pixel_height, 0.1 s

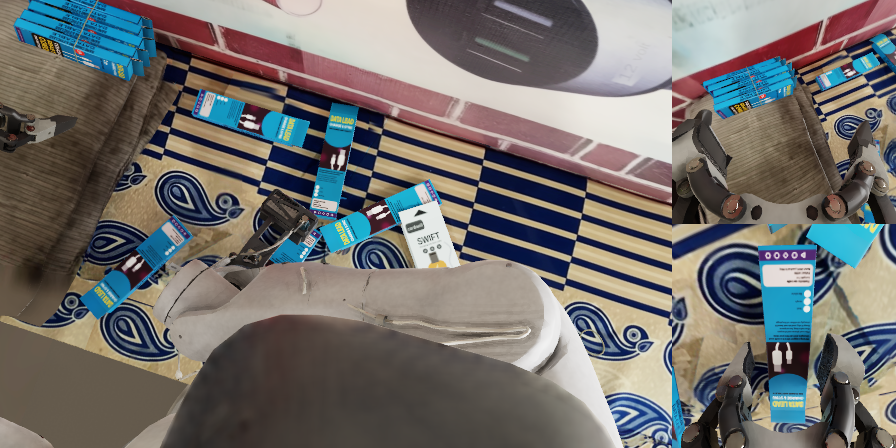R -84 1002 96, 20 94 27, 82 0 -58, 66. L -348 798 299, 52 57 63, 76 3 -65, 121. Camera 1013, 0 99 16, 100 0 0

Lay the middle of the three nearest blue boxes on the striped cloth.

R276274012501499500499
